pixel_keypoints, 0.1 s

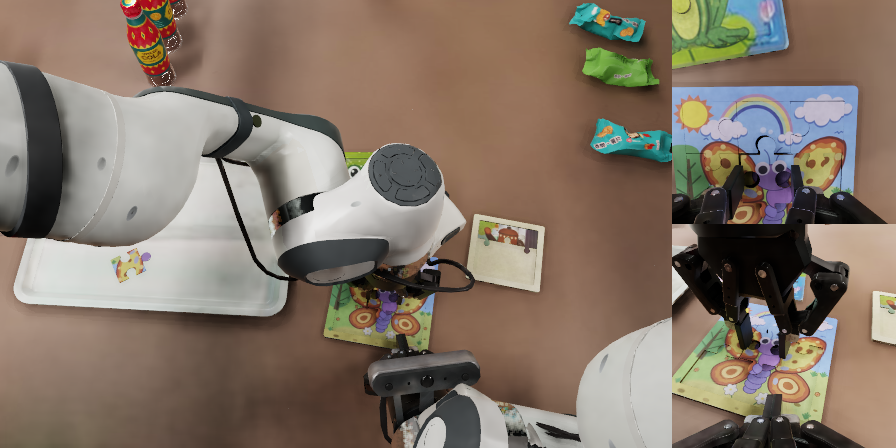R 93 170 847, -7 -42 90, 99 -10 4, 0. L 71 100 882, 2 43 90, 98 16 -10, 41. Camera 861, -1 -42 -91

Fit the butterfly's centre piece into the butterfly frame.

R585777519562690517576688517 L552556498554604501540600496
